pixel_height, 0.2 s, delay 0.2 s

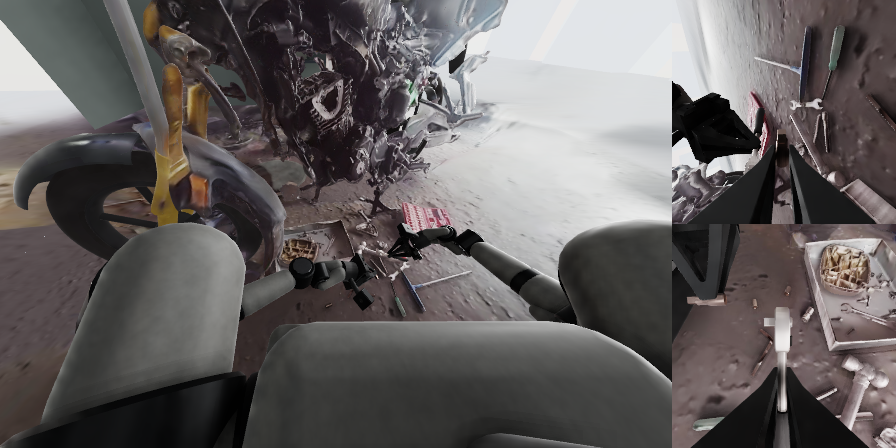R 197 559 395, -81 58 -12, -14 0 99, 7. L 121 549 314, 80 55 25, -52 84 -17, 11. Base. Camera 750, 0 71 70, 100 0 0

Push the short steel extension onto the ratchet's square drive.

R390254193500500500493 L378270209505508493489 B500500500
